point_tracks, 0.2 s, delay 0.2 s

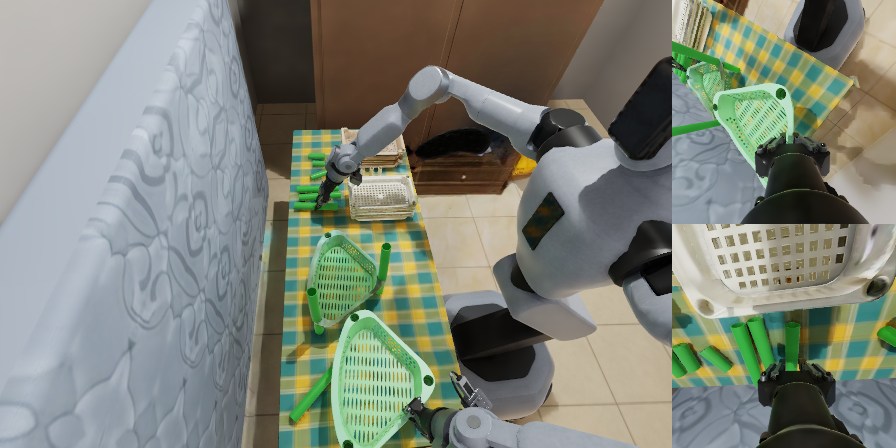R -80 -73 1427, -41 54 74, -4 80 -60, 28. L 168 454 847, -22 34 91, 60 78 -14, 14. Camera 1119, 0 -60 -80
0: (327.9, 188.0, 1.338)
1: (316.7, 201.6, 1.441)
2: (315.8, 210.7, 1.412)
10: (429.1, 421.2, 0.737)
11: (410.4, 418.7, 0.844)
12: (401.4, 406.4, 0.849)

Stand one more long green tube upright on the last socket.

0: (326.8, 178.9, 1.290)
1: (316.8, 199.2, 1.380)
2: (315.3, 202.3, 1.365)
10: (429.2, 421.2, 0.737)
11: (408.5, 416.0, 0.845)
12: (403.3, 408.9, 0.848)
